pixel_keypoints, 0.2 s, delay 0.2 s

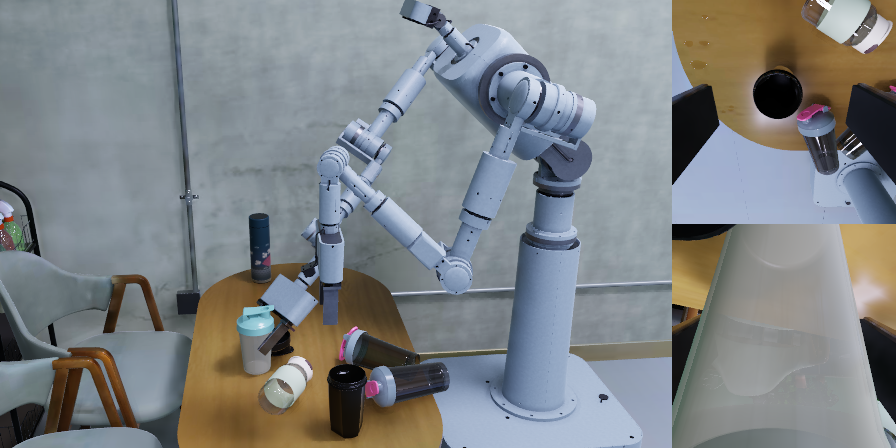R -205 295 1822, -63 76 -18, 57 29 -77, 88. L -16 178 1518, -2 95 32, -9 -32 94, 88. Camera 985, 0 -94 -34

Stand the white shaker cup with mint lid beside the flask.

R451619499415667489426682508 L493547501490611499495642504
